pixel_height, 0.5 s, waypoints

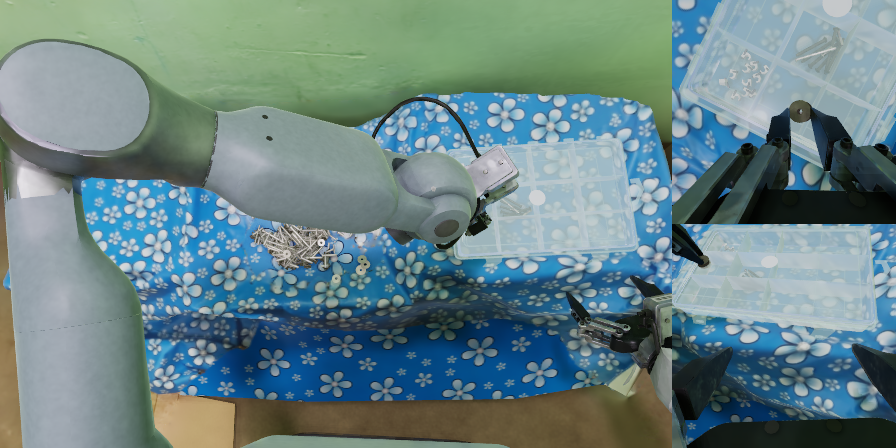R 334 767 146, -20 59 78, 97 3 23, 101. L 161 771 278, 34 90 28, 48 9 -87, 18. Camera 873, -9 95 31, 100 9 0

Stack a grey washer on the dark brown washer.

L476209101499500499512
